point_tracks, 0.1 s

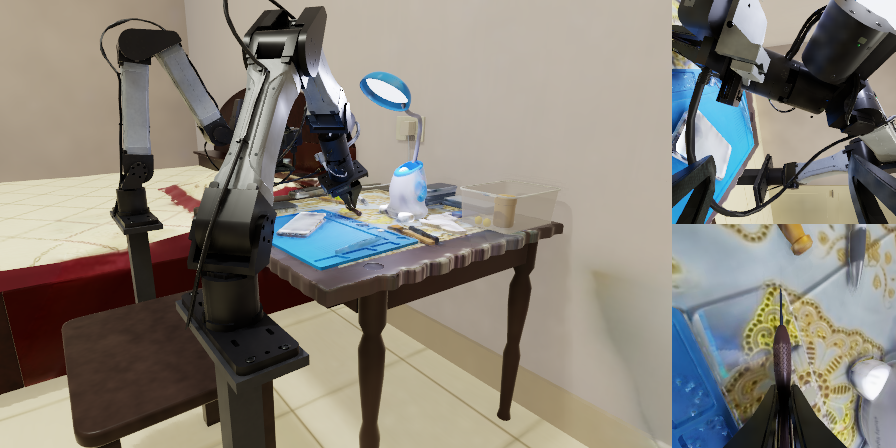R 34 -48 976, 23 72 65, 89 -42 15, 10. L -111 -172 959, 74 26 -62, -2 -91 -41, 86. Camera 241, 0 -96 -27
0: (338.9, 162.5, 0.898)
1: (344.6, 206.5, 0.974)
2: (355.7, 201.3, 0.978)
10: (256.9, 143.5, 1.033)
11: (287.1, 127.8, 0.937)
12: (290.1, 172.6, 0.980)

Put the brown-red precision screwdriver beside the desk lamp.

0: (340.6, 166.2, 0.904)
1: (345.8, 209.4, 0.980)
2: (354.6, 205.4, 0.985)
10: (256.8, 143.6, 1.033)
11: (287.0, 127.8, 0.937)
12: (290.0, 172.6, 0.981)
